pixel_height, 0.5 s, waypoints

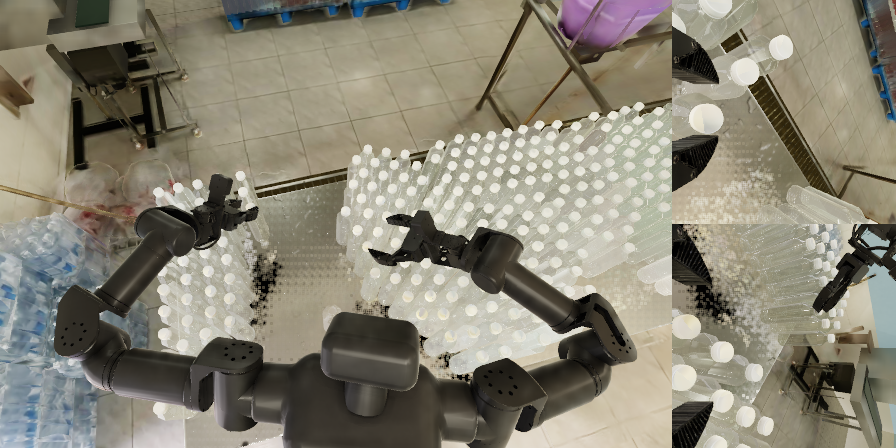R 123 926 442, -75 50 43, 50 0 87, 105. L -274 977 562, 27 72 64, 92 0 -39, 50. Camera 1196, 1 89 46, 100 -1 0

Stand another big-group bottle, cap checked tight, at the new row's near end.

R376235270500500501500 L258202267502501500501
